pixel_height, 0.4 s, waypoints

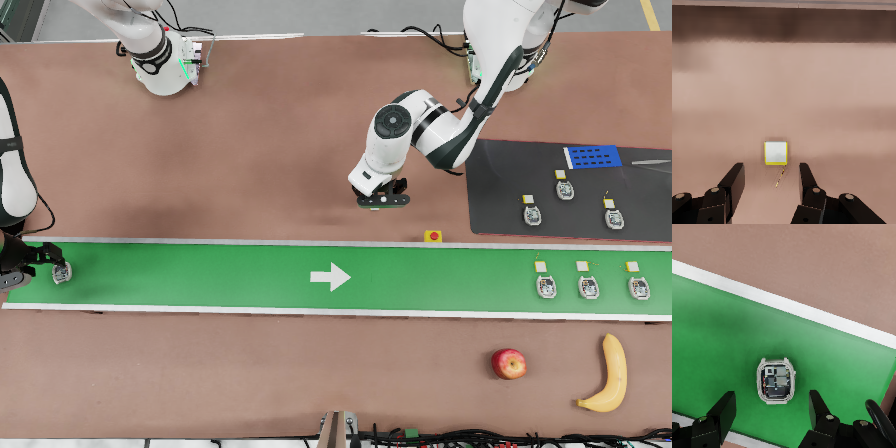R -696 916 220, 1 100 0, -95 1 -32, 66. L 94 997 429, 0 100 0, -100 0 -1, 49. Camera 1055, -1 94 33, 100 2 0

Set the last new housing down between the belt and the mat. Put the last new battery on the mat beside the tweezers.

R055270115500500501501 L376201033500501500499
